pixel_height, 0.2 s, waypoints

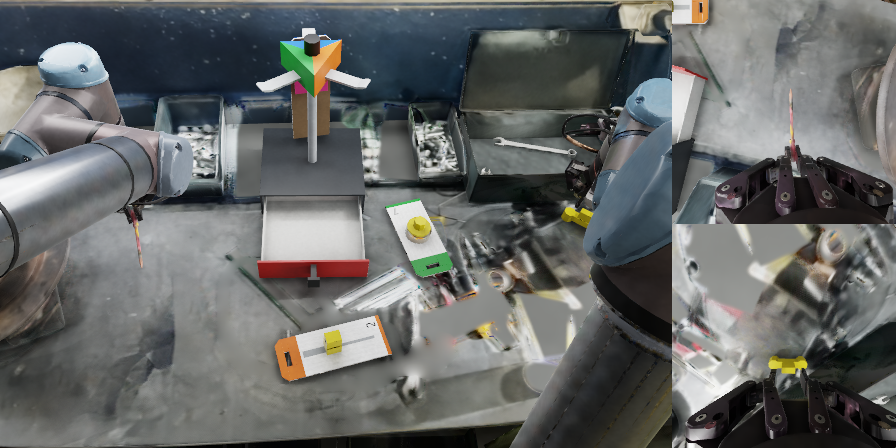R 488 787 628, 15 97 21, -81 0 59, 40. L -322 779 587, 0 100 0, -95 0 -30, 10. Camera 847, 3 81 59, 100 -3 0

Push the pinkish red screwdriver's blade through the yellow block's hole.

R593206060500500500501 L133212075500493500490
